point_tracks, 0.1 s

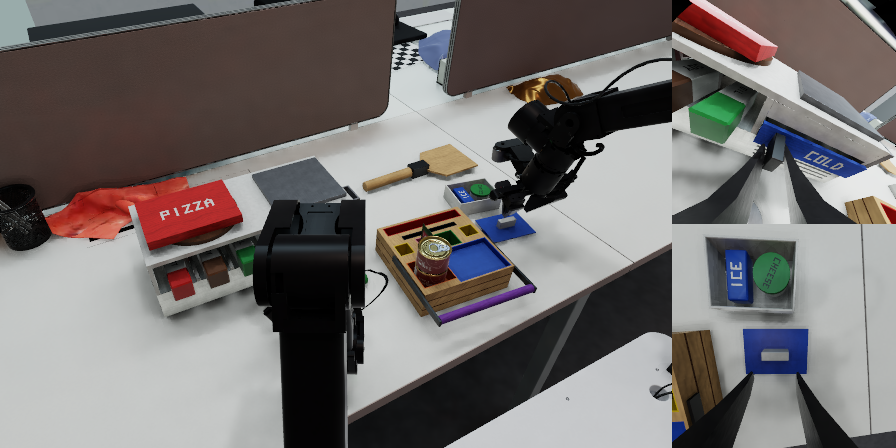R 343 -26 912, -9 54 84, 95 -21 23, 46. L -76 53 804, -46 -43 78, 75 -65 9, 19. Camera 631, 0 -76 -65
0: (546.3, 170.4, 0.812)
1: (502.3, 214.0, 0.904)
2: (532.4, 207.0, 0.920)
10: (321.7, 294.5, 0.711)
11: (299.2, 248.0, 0.806)
12: (281.2, 263.4, 0.803)

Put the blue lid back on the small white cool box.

0: (545.9, 169.9, 0.812)
1: (501.5, 213.5, 0.904)
2: (531.5, 206.5, 0.920)
10: (320.8, 293.9, 0.714)
11: (294.8, 250.9, 0.808)
12: (285.7, 258.7, 0.807)
